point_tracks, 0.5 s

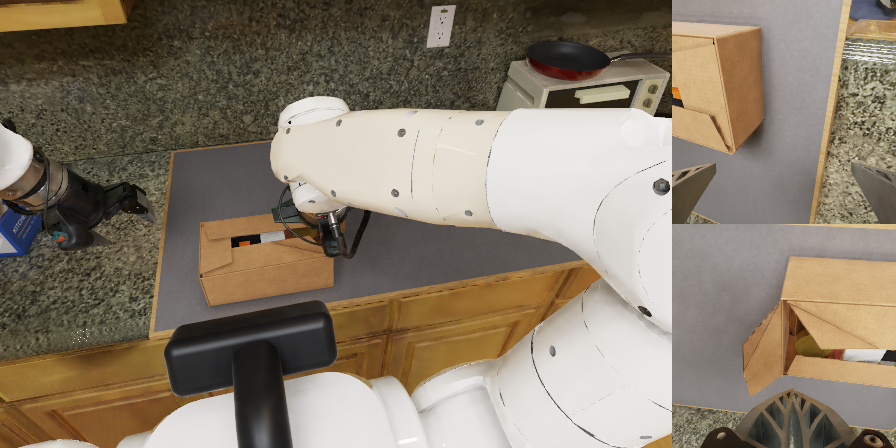R -23 -17 706, -3 20 98, -97 23 -8, 0. L -346 9 718, 25 39 89, -91 39 8, 84. Camera 735, 0 -72 -69
0: (322.1, 194.3, 0.588)
1: (328.1, 212.3, 0.707)
2: (316.2, 215.0, 0.705)
10: (71.7, 197.4, 0.612)
11: (101.6, 241.4, 0.723)
12: (156.1, 216.8, 0.714)

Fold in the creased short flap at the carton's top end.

0: (360.3, 188.6, 0.624)
1: (359.3, 207.1, 0.742)
2: (348.1, 209.6, 0.741)
10: (71.7, 197.4, 0.612)
11: (101.5, 241.4, 0.723)
12: (156.3, 216.7, 0.714)
